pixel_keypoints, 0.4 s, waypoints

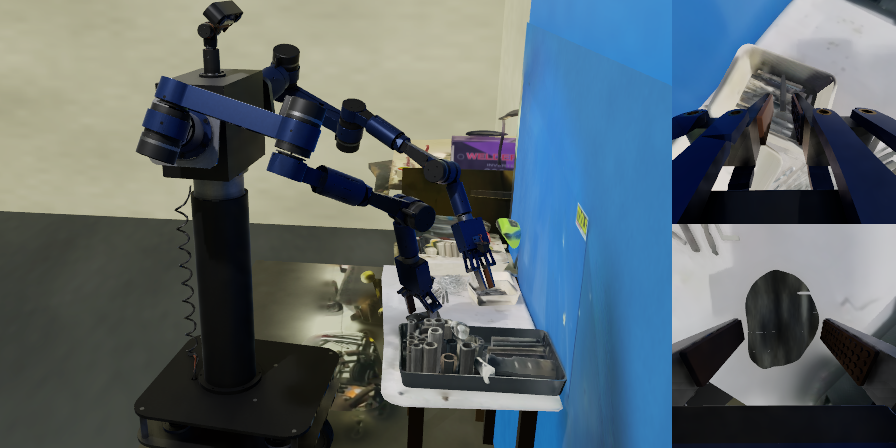R 222 240 1790, 22 85 47, 57 28 -78, 74. L 410 163 1916, 28 94 -17, -87 17 -47, 19. Base. Camera 851, 0 -94 -34

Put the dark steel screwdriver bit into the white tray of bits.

R578572496573619498600641494 L636516499643580498656575500 B500500500
